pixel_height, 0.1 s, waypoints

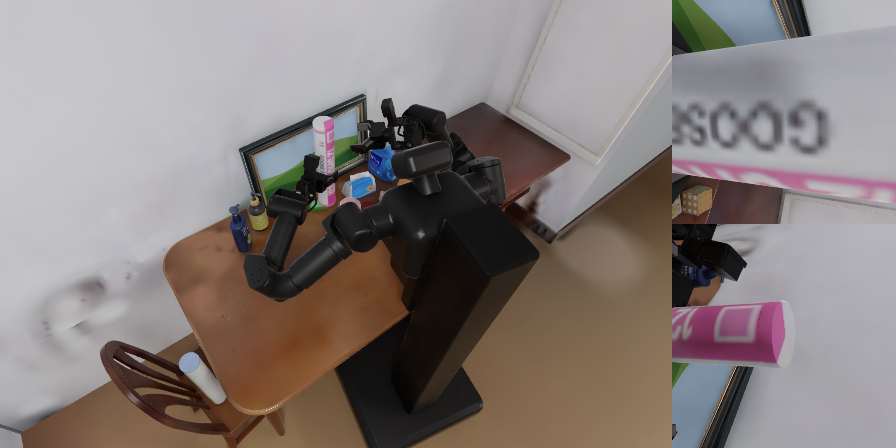R 50 861 1068, -94 26 21, 22 0 98, 107. L -34 1041 1096, 41 26 87, 90 0 -43, 71. Camera 1359, 0 78 62, 100 0 0

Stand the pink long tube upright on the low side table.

R346139493500499499500 L327171318500500500459
